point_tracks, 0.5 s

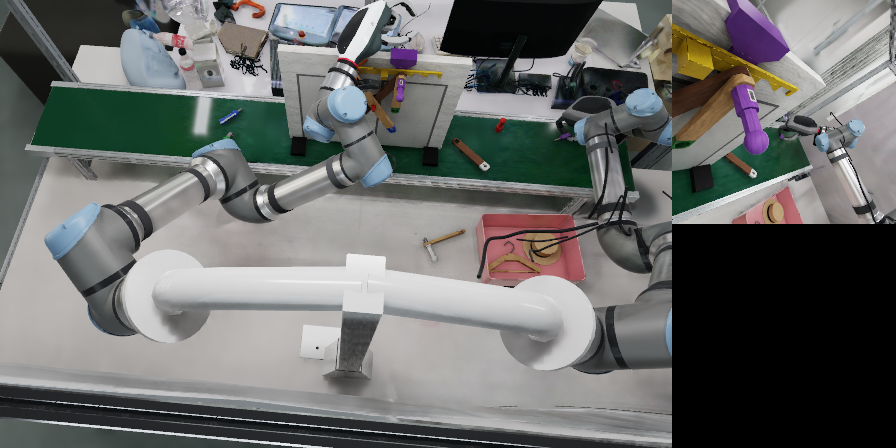R 802 -306 1678, -26 56 79, -40 -80 44, 13, tips -36 114 196, -34 143 197, -24 122 123, -46 121 109, -64 115 91. L 193 -494 1185, 99 -13 2, -13 -99 5, 33, tips 40 106 197, 36 153 198, 26 121 119, 47 120 105, 66 113 87. Camera 1623, 0 -40 -92
0: (588.9, 110.4, 1.584)
1: (568.8, 139.6, 1.671)
2: (563.0, 132.8, 1.686)
3: (-0.036, 0.114, 0.196)
4: (-0.034, 0.143, 0.197)
5: (-0.024, 0.122, 0.123)
6: (-0.046, 0.121, 0.109)
7: (-0.064, 0.115, 0.091)
10: (366.0, 29.2, 1.183)
11: (412.8, 13.1, 1.187)
12: (415.6, 33.8, 1.184)
13: (0.040, 0.106, 0.197)
14: (0.036, 0.153, 0.198)
15: (0.026, 0.121, 0.119)
16: (0.047, 0.120, 0.105)
17: (0.066, 0.113, 0.087)

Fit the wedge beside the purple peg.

0: (594.4, 102.6, 1.549)
1: (572.4, 131.3, 1.639)
2: (568.8, 127.1, 1.648)
10: (366.0, 29.2, 1.183)
11: (412.6, 12.1, 1.187)
12: (415.8, 34.7, 1.184)
13: (0.040, 0.107, 0.196)
